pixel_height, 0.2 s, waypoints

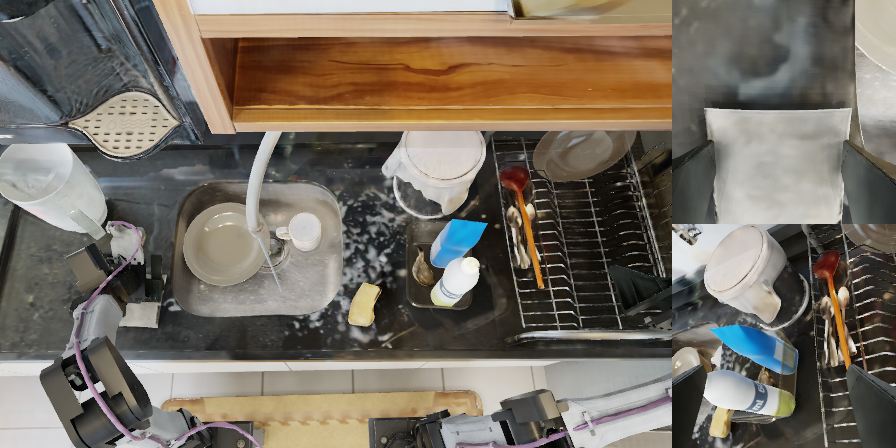R 459 748 209, -16 25 95, 85 53 1, 87. L -425 1097 289, 4 83 56, 100 -1 -5, 74. Camera 1291, 0 93 36, 100 0 0

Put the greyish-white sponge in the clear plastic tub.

R636275543500500500499 L142287241499499500459
